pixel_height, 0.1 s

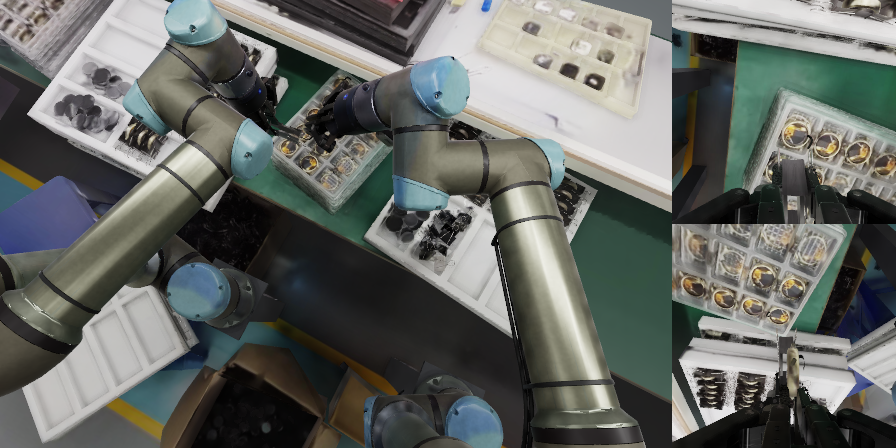R -44 648 372, -59 76 27, -33 8 -94, 9. L -141 735 416, 20 98 3, 32 -10 94, 21. Camera 1000, 0 97 26, 100 0 0

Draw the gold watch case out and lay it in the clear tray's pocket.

R313123352500500500491 L233120262501501505479
